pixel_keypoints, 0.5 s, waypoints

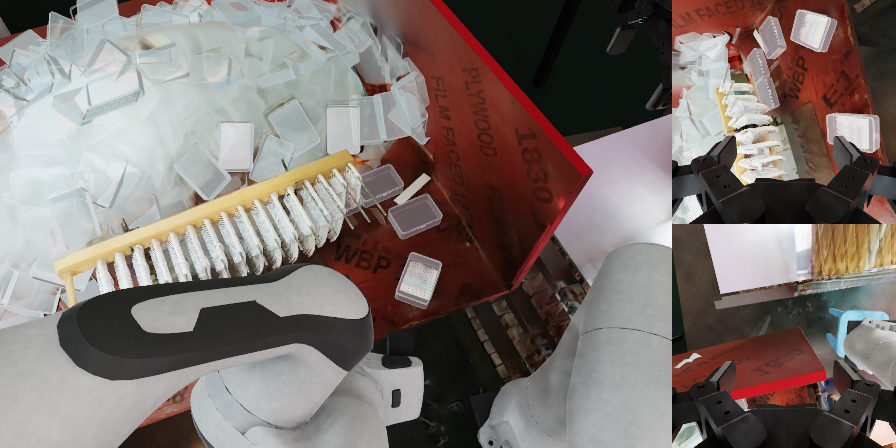R 347 -173 652, 0 53 85, 22 83 -51, 85. L 3 117 744, 0 -31 95, -1 95 31, 85. Camera 900, 0 -52 -86

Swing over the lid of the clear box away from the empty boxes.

R852144498777232499822327500 L495714503497692501499590506
